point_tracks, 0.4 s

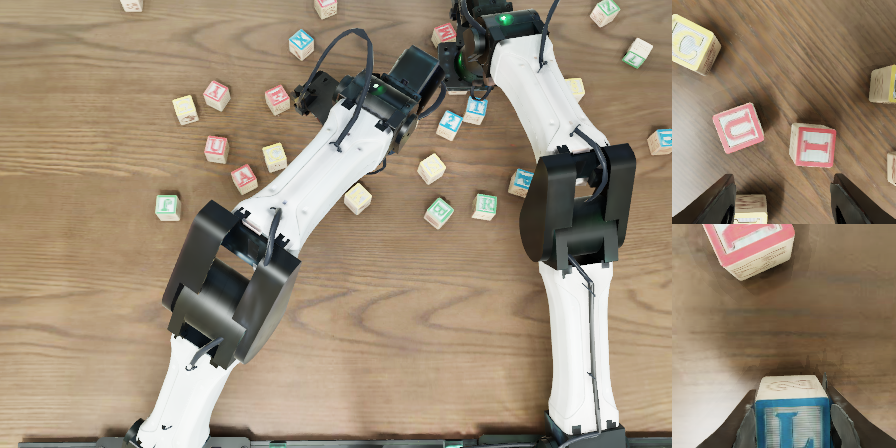R 200 -240 1009, -2 -4 100, 100 -3 2, 30. L 10 -113 885, -22 -4 97, 70 -71 13, 45. Camera 900, 3 -32 -95
0: (478.6, 58.5, 0.889)
1: (444.5, 75.6, 1.008)
2: (475.3, 74.9, 1.009)
10: (366.0, 135.8, 0.768)
11: (359.0, 127.9, 0.889)
12: (327.2, 159.7, 0.881)

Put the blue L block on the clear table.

0: (487.8, 44.5, 0.845)
1: (455.3, 59.9, 0.964)
2: (477.6, 59.5, 0.965)
10: (331.6, 98.1, 0.780)
11: (324.1, 95.2, 0.901)
12: (294.1, 127.8, 0.891)
